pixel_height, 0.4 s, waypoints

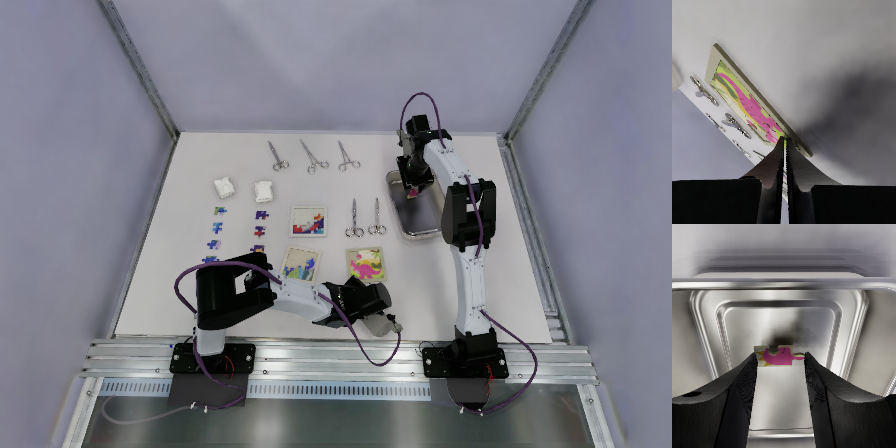R 234 914 676, -2 96 28, 98 -4 21, 36. L 54 928 380, 34 74 58, -58 65 -49, 0. Camera 942, 0 86 52, 100 0 0

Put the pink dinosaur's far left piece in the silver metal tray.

R412186025506500503490 L356283008497501501500
